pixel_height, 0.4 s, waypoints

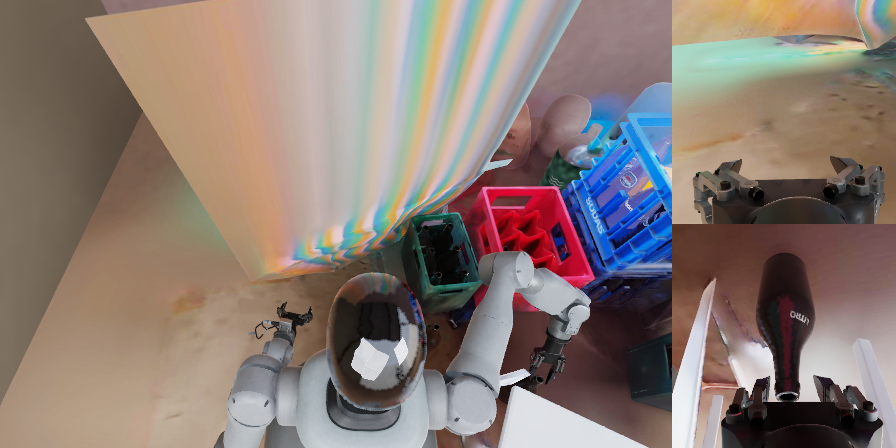R 673 1331 224, -13 80 -59, 98 1 -20, 48. L -144 1487 536, 14 60 79, 98 2 -19, 97. Camera 1592, 0 85 53, 100 0 0

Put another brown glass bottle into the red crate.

R540381271555493490499
